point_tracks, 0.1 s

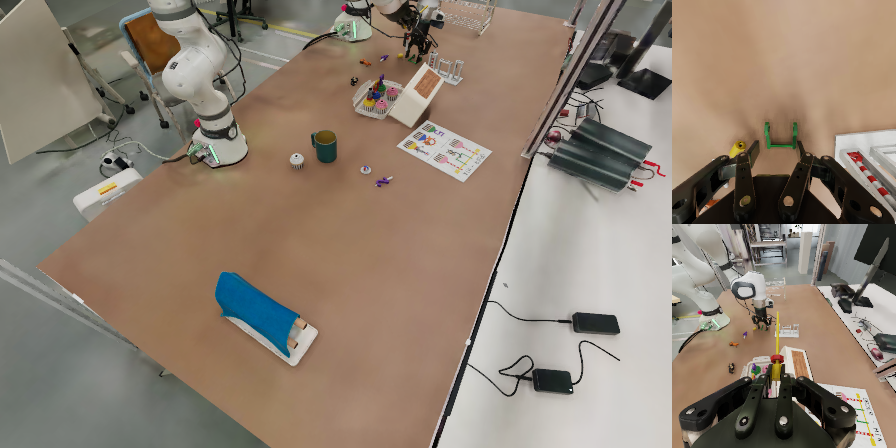R 225 -630 1057, 45 -10 89, 82 45 -36, 17. L 368 -796 1607, -11 68 72, 70 57 -43, 62. Camera 858, -3 -59 -81
0: (396.2, 6.7, 0.951)
1: (401.9, 23.4, 1.064)
2: (412.2, 26.1, 1.051)
10: (419.9, 30.9, 1.521)
11: (419.4, 61.5, 1.590)
12: (405.8, 55.3, 1.625)

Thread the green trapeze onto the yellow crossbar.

0: (396.0, 7.3, 0.952)
1: (404.0, 24.6, 1.062)
2: (409.7, 26.2, 1.055)
10: (420.7, 31.8, 1.521)
11: (420.2, 62.3, 1.590)
12: (406.8, 56.3, 1.626)
